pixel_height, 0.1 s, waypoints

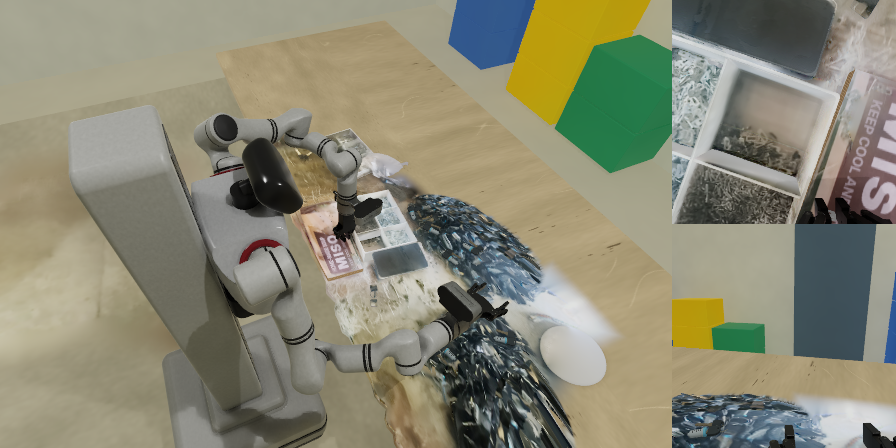R 399 929 552, 77 25 59, 61 -1 -79, 63. L 30 1074 863, 0 100 0, -80 0 -61, 11. Camera 1105, 0 76 65, 100 0 0

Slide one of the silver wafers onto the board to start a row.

L345237031500500501496
